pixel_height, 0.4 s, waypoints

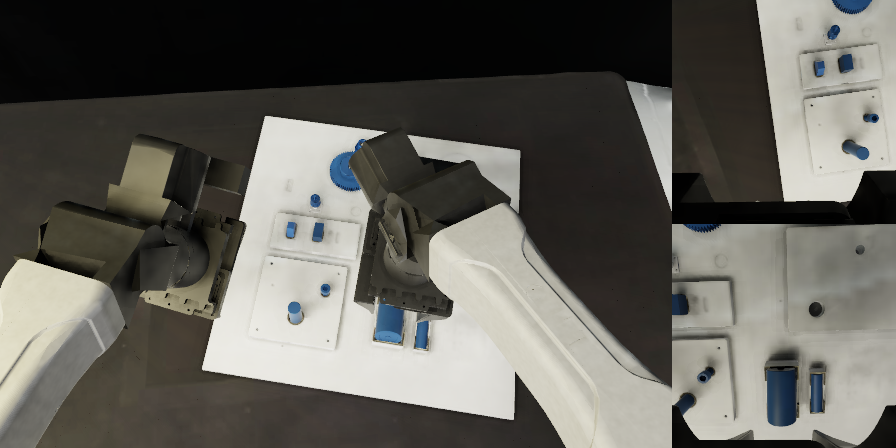R 76 644 191, 2 99 16, 98 1 -18, 50. L -146 617 197, 10 93 35, 96 0 -28, 40. Camera 735, 1 91 42, 100 -1 0

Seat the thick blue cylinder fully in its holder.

R393320086496499499499 L198298118500500500501
